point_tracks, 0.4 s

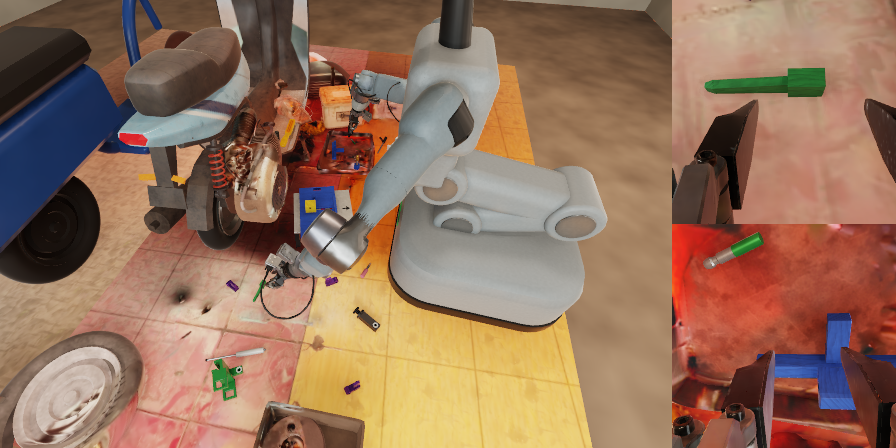R 68 -471 1749, -24 58 78, 3 80 -59, 35. L -240 198 1213, -61 31 73, 35 -72 60, 53. Camera 1126, 0 -65 -76
0: (355.7, 114.1, 1.656)
1: (348.8, 130.0, 1.765)
2: (349.4, 136.8, 1.733)
10: (286.2, 272.0, 1.125)
11: (274.2, 270.9, 1.235)
12: (264.8, 287.4, 1.191)

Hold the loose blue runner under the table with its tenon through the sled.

0: (350.6, 121.6, 1.668)
1: (343.7, 138.1, 1.774)
2: (344.0, 144.3, 1.738)
10: (286.2, 272.0, 1.125)
11: (274.3, 270.8, 1.235)
12: (264.7, 287.5, 1.191)
